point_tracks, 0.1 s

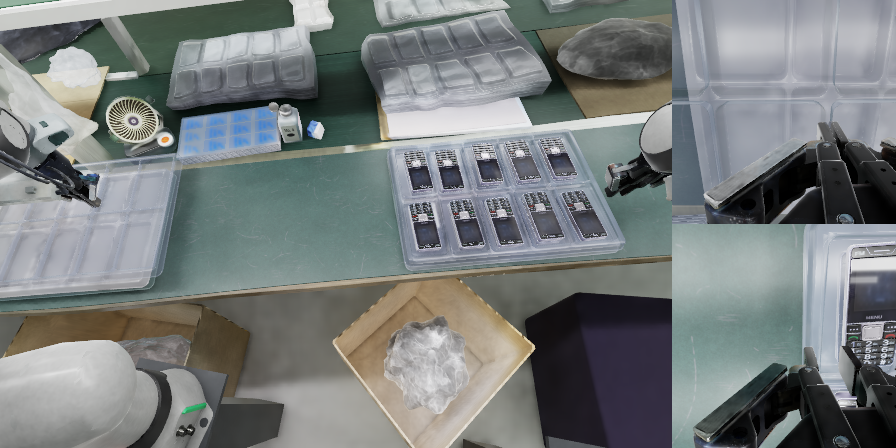R 577 -70 685, 8 39 92, -99 8 5, 24. L -563 -52 780, 8 46 88, -99 10 4, 4. Camera 705, -9 -47 -88
0: (666.5, 156.2, 0.575)
1: (629.5, 188.9, 0.684)
2: (607.0, 190.9, 0.686)
10: (51.2, 170.7, 0.674)
11: (89.1, 202.3, 0.780)
12: (99.2, 201.2, 0.779)

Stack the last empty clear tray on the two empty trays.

0: (666.4, 156.2, 0.575)
1: (629.5, 188.9, 0.684)
2: (606.9, 190.8, 0.686)
10: (33.4, 172.5, 0.679)
11: (74.2, 204.1, 0.784)
12: (82.4, 203.3, 0.783)
